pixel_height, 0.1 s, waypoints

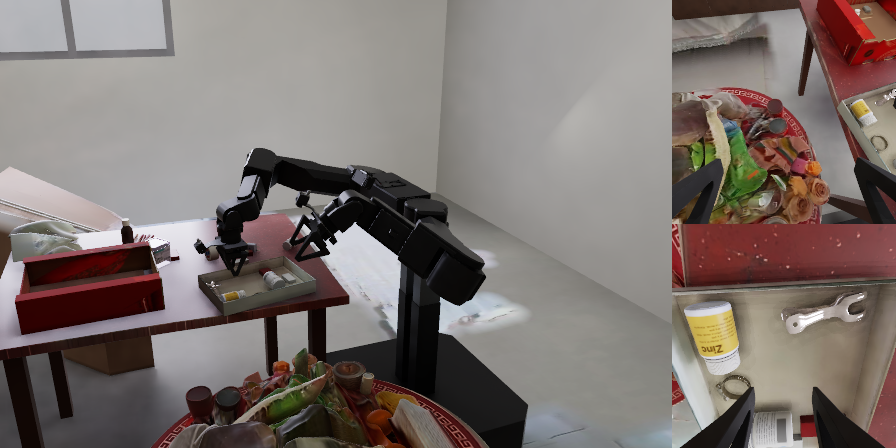R -298 709 1559, 0 100 2, -48 -2 88, 43. L -94 547 1322, -78 61 -15, -19 0 98, 99. Base. Camera 803, 0 34 94, 100 0 0

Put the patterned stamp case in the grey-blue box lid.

R233263096499495498502 L297249256499501501500 B500500499
